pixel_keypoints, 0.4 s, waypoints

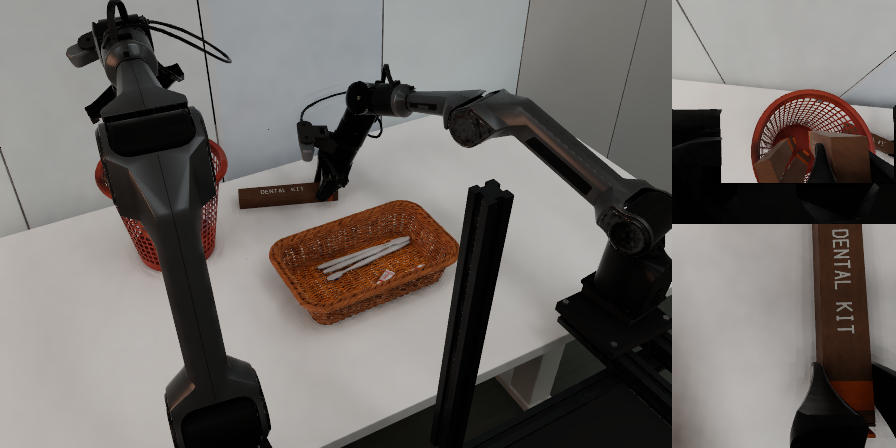R -29 -69 1360, -41 74 53, -14 -63 77, 35. L -298 -172 1055, -18 22 96, 83 -49 27, 24. Camera 829, 0 -77 -63

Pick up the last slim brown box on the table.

R510374500487459502483437498 L306321544322359538299376539
